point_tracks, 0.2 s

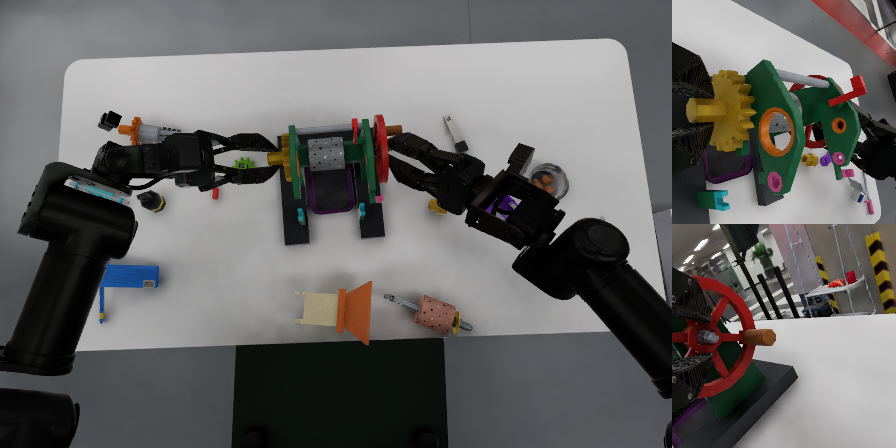R 92 -127 774, -75 -46 48, 7 67 74, 30. L -109 -113 774, 80 -11 58, 9 99 7, 22. Camera 867, -1 -17 -99
0: (449.1, 179.6, 0.717)
1: (389.3, 139.5, 0.756)
2: (388.7, 162.0, 0.793)
10: (205.4, 160.8, 0.704)
11: (274.1, 170.9, 0.775)
12: (271.8, 146.6, 0.772)

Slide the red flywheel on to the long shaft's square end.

0: (448.1, 179.7, 0.716)
1: (388.3, 142.7, 0.761)
2: (387.8, 159.4, 0.788)
10: (205.4, 160.8, 0.704)
11: (273.8, 167.0, 0.775)
12: (272.2, 150.6, 0.773)
